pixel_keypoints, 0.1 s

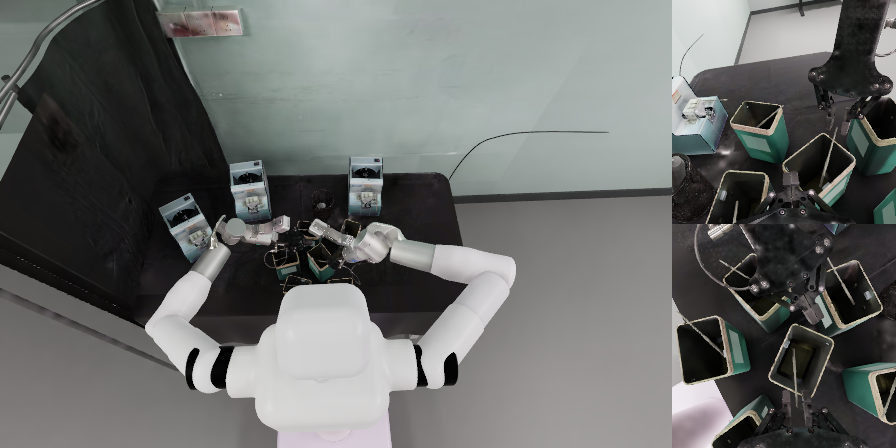R -15 117 1257, -43 22 87, 46 -77 43, 13. L -91 62 1290, 89 15 43, 2 93 -38, 0. Camera 1319, 1 -48 -88

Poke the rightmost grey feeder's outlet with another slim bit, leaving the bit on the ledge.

R512546507492562505499547508 L441523509475535509475526509
